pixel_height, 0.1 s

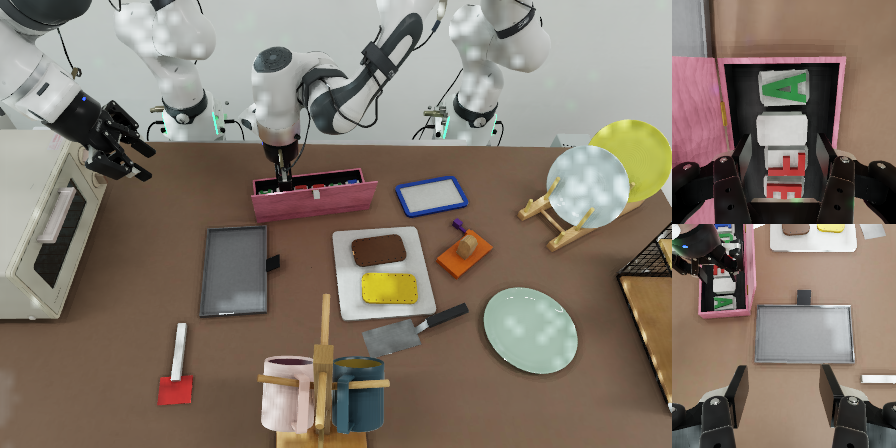R -312 594 560, 54 84 6, 10 0 -100, 54. L -100 841 726, 0 100 0, -16 0 99, 62. Camera 894, 2 81 59, 100 -3 0

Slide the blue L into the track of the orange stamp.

R146164300500500500501 L283188051500500501501
